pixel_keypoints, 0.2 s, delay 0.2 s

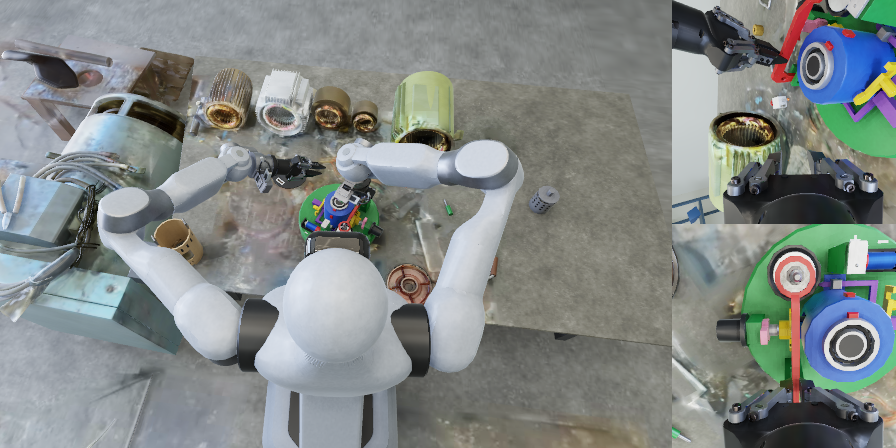R 84 -78 1328, 10 27 96, -86 -46 22, 8. L -49 -174 1326, 81 -1 59, -49 54 68, 29. Camera 1291, 1 -46 -89

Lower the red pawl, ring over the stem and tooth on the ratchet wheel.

R524447506527468506523464505 L453416500481428502490412497
